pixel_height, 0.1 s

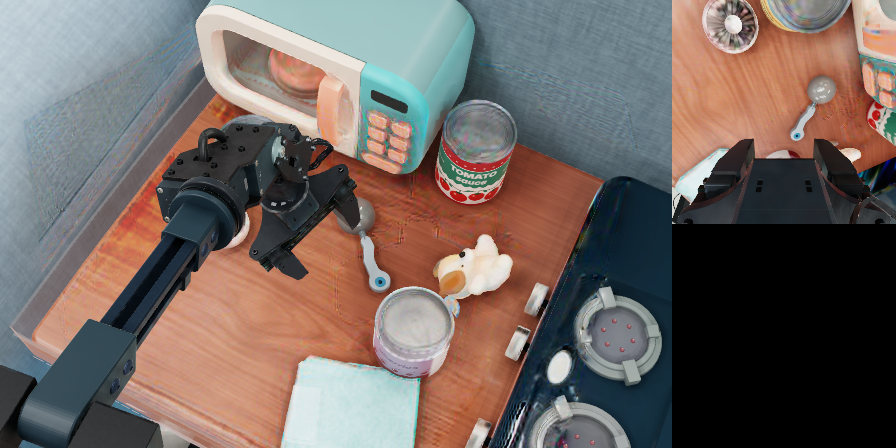R -14 737 339, 25 97 4, 71 -21 67, 50. Camera 826, 0 90 43, 100 0 0

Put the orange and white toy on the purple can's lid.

R325237089501498500500
